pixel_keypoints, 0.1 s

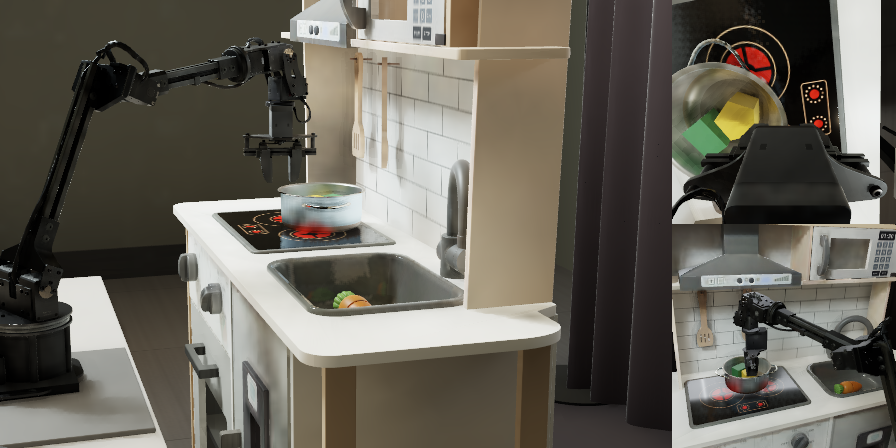R -76 -71 1480, -1 98 19, -99 2 -13, 24. Camera 305, 0 -98 -20

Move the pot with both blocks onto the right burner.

R444315504458445504430447504
